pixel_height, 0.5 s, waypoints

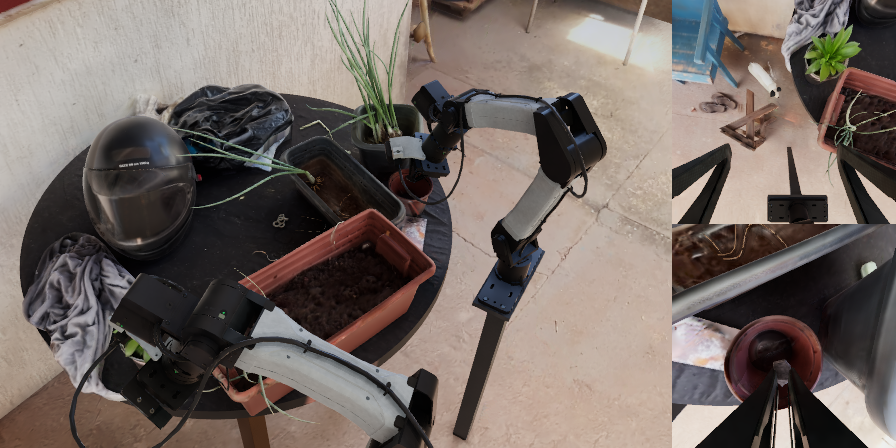R 173 991 1068, -35 92 17, -13 -23 96, 13. L -224 780 443, -40 88 25, 53 1 85, 98. Camera 1090, 0 73 68, 100 0 0

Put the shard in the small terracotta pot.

R408188057489498491496 L171377310500500500500
